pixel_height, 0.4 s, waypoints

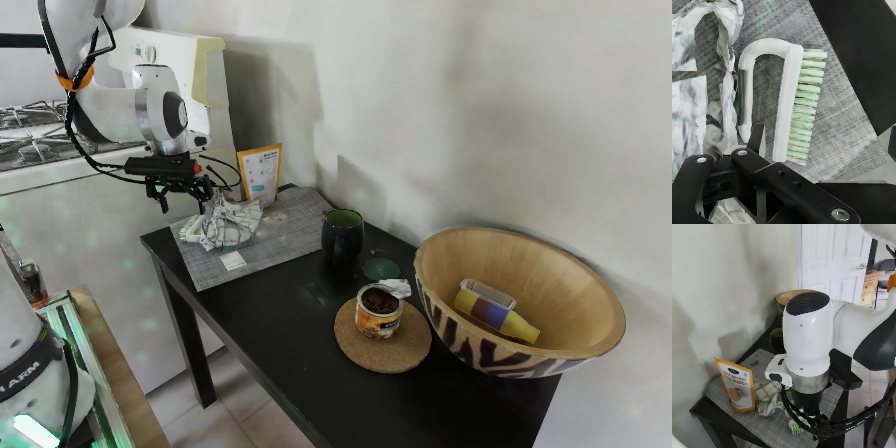R -369 444 740, -1 100 -1, -100 -1 -3, 89. Camera 503, 2 53 85, 100 -4 0

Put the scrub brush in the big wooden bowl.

R184213058500500500500
